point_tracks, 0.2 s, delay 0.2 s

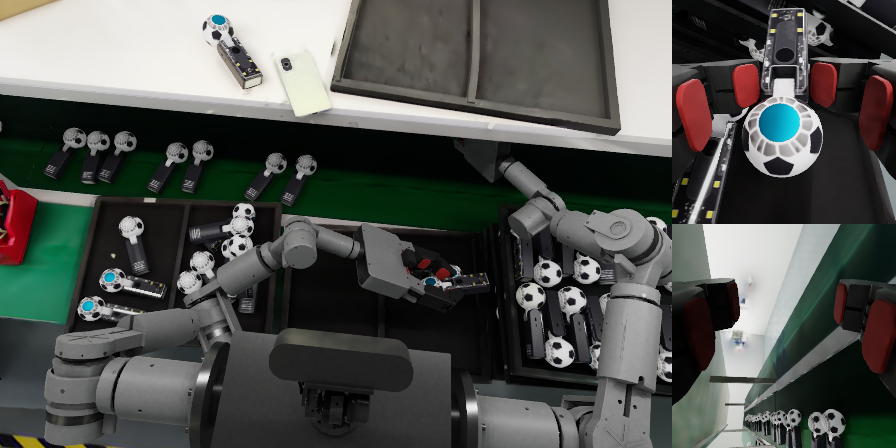R 258 -352 1224, -51 -69 51, 24 46 86, 106. L 305 162 1141, 87 34 36, 3 70 -71, 27. Camera 1226, 2 -41 -91
0: (457.6, 121.5, 1.162)
1: (427.8, 80.0, 1.170)
2: (430.6, 112.1, 1.278)
10: (416.8, 272.9, 1.097)
11: (456.1, 294.2, 1.124)
12: (452.1, 279.5, 1.158)

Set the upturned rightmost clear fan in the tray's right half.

0: (459.1, 121.8, 1.165)
1: (429.4, 80.3, 1.171)
2: (431.6, 112.1, 1.280)
10: (406.0, 305.2, 1.114)
11: (431.4, 327.1, 1.177)
12: (433.6, 313.1, 1.192)
